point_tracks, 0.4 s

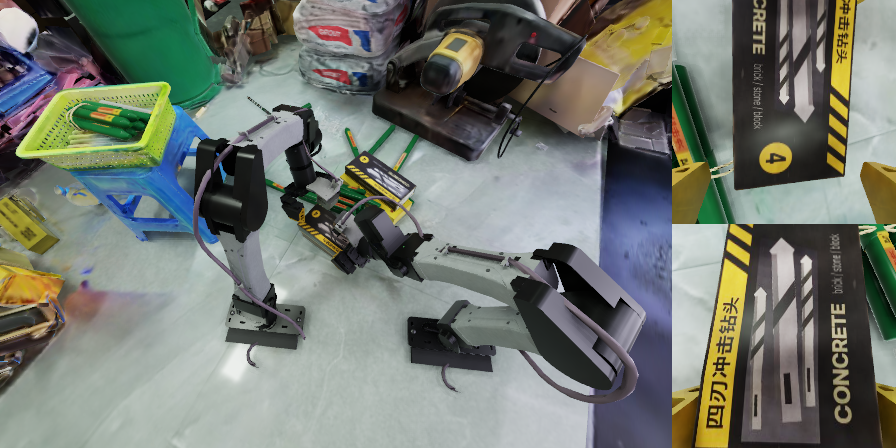R 32 56 703, -49 1 87, 60 -72 35, 86. L -61 -44 714, 18 75 64, -61 59 -52, 93. Camera 712, -5 -47 -88
0: (375.5, 247.7, 0.598)
1: (336.0, 259.4, 0.684)
2: (358.9, 230.4, 0.721)
10: (302.4, 169.5, 0.637)
11: (299.7, 220.0, 0.684)
12: (326.9, 197.0, 0.743)

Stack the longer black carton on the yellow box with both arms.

0: (375.6, 247.7, 0.598)
1: (337.8, 257.2, 0.687)
2: (357.5, 232.3, 0.718)
10: (303.0, 174.2, 0.653)
11: (299.6, 223.7, 0.697)
12: (327.1, 201.5, 0.757)
